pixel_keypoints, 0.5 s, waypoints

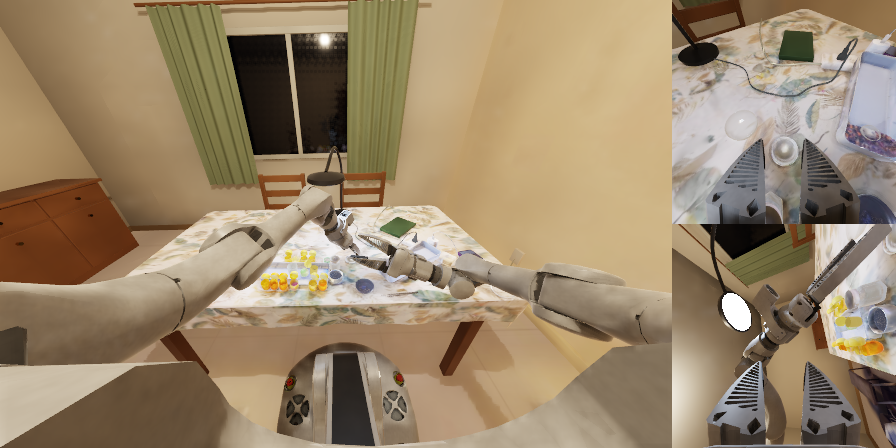R 75 78 637, -94 -33 10, -28 90 34, 76. L 70 124 873, 36 51 78, 78 29 -56, 69. Base. Camera 594, -2 -87 -49

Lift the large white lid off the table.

R556552500526513497517554502 L506528512524551507506539515 B500500500
